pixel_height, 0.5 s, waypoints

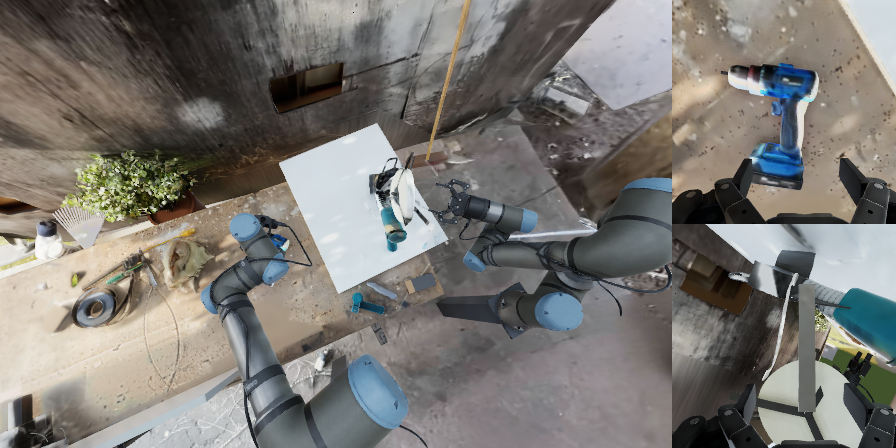R 330 830 351, -94 13 33, -24 44 -86, 88. L -264 946 167, -5 100 -6, 98 4 -20, 88. Camera 1093, -1 96 29, 100 1 0

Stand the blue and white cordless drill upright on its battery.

R436196273500500500500 L268255122493508500500
